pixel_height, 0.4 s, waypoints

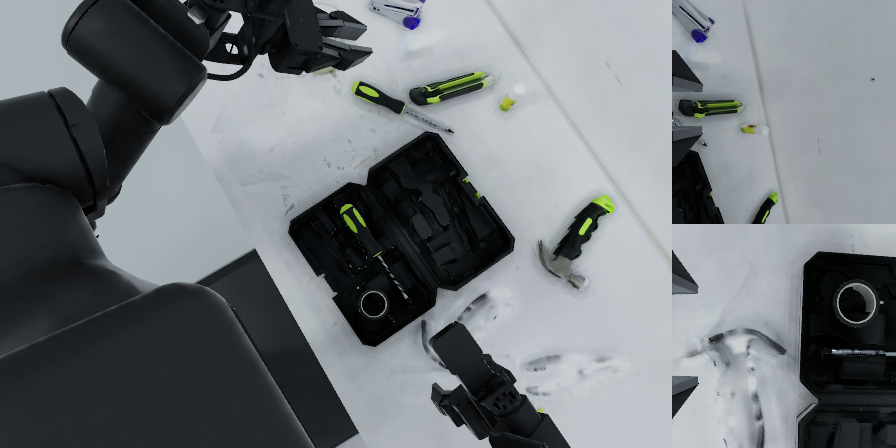R 183 777 -104, -12 98 16, 81 0 59, 62. L 26 615 345, 82 54 18, 22 -2 -98, 27. Camera 859, 0 99 16, 100 0 0

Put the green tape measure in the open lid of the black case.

R505421077509553503501 L356043244500500500501
